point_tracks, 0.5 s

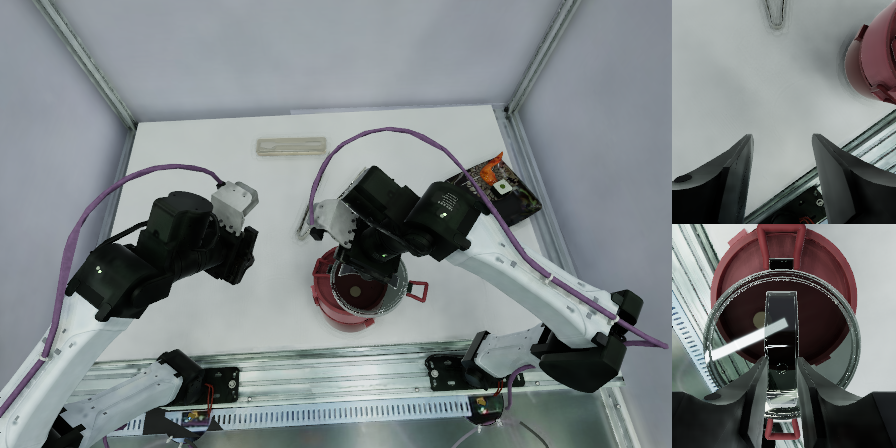R 54 79 671, -42 34 84, 28 -83 48, 24. L -175 51 685, 38 -17 91, 84 48 -26, 49. Camera 876, -1 -47 -88
0: (404.9, 249.2, 0.570)
1: (363.2, 279.4, 0.660)
2: (369.2, 257.3, 0.681)
10: (192.3, 270.7, 0.575)
11: (255.0, 261.4, 0.676)
12: (225.6, 242.4, 0.693)

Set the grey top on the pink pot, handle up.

0: (404.8, 248.5, 0.559)
1: (359.6, 268.4, 0.654)
2: (362.7, 258.3, 0.663)
10: (192.4, 270.7, 0.575)
11: (255.2, 261.5, 0.675)
12: (225.7, 242.4, 0.693)
